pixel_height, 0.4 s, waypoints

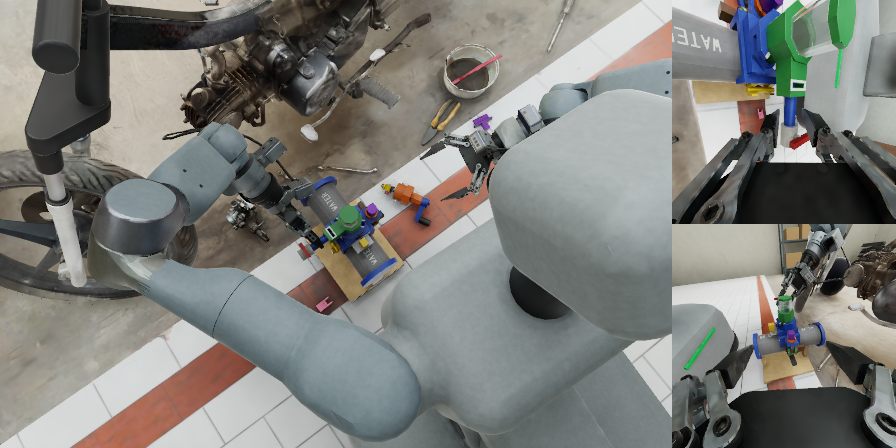R 199 1074 374, -86 35 -37, -39 3 92, 101. L -42 1126 252, 58 69 -44, 41 -71 -57, 31. Camera 1376, 0 97 25, 100 0 0

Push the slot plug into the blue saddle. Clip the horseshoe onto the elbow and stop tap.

R431180301500500500501 L316242250499500501501
